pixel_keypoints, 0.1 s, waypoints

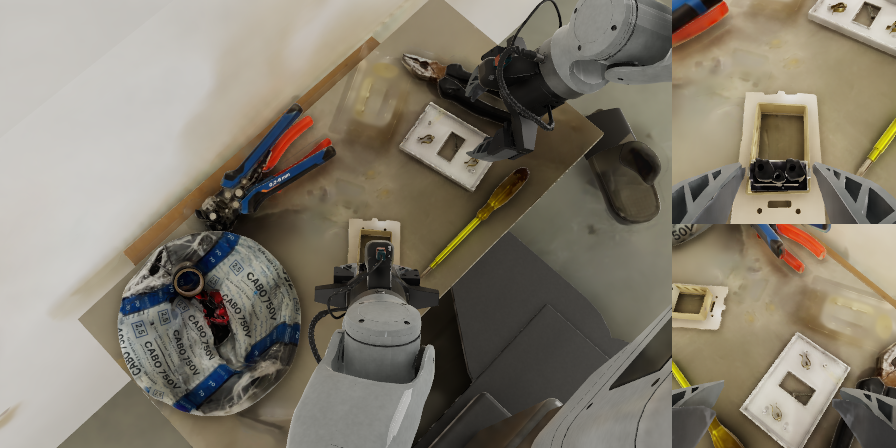R 182 -131 1079, -50 27 82, 0 -95 32, 78. L 51 61 1100, 2 -30 95, 100 4 -1, 45. Camera 1113, 0 -31 -95

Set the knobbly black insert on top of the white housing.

R705292500642403499638295500 L540623495562570496516567496
